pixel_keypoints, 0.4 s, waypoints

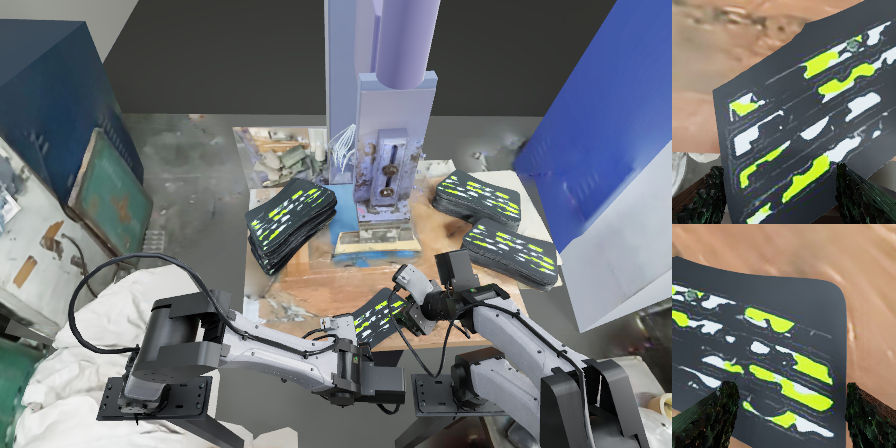R 150 190 887, -49 24 84, 61 -58 53, 59. L 23 274 835, 6 4 100, 98 -20 -5, 58. Camera 853, 0 -57 -82

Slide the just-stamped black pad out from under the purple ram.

R605634495557668481575628494 L510726493529692493496701495
